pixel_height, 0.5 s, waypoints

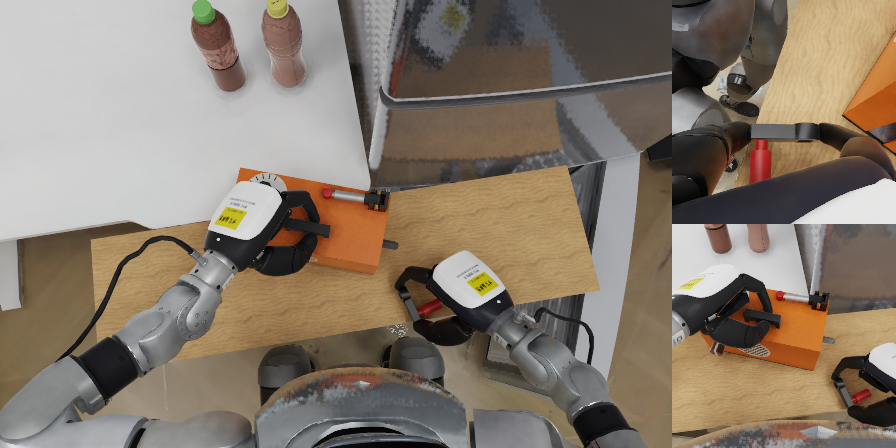R 124 857 50, -64 75 -16, -42 -16 89, 58, tips -18 86 194, -20 158 200, -18 100 111, -38 101 108, -57 106 101. L -32 759 156, 77 63 3, 11 -19 98, 15, tips 10 106 187, 12 137 193, 12 102 112, 31 108 109, 50 113 101. Camera 891, 0 98 21, 100 0 0

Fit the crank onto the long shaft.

R413284057533531502455t500500500m500500500r500500500l500500500 L313230129498499501485t500499500i500499500m500500500r500500500l500500500
